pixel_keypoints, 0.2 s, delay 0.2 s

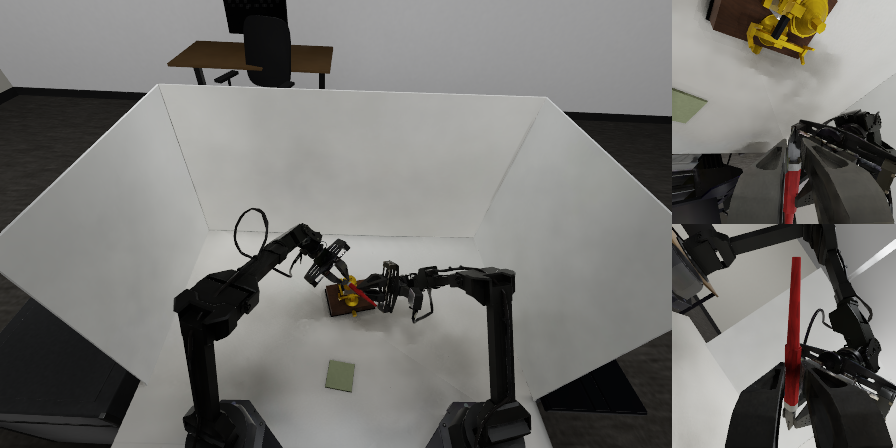R 68 184 815, -88 1 -47, 10 -97 -20, 13. L 25 163 858, 57 66 49, 67 -72 19, 10. Camera 943, 3 -70 -72

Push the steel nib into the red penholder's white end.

R558592500524604498525594502 L485548492512582491507589493
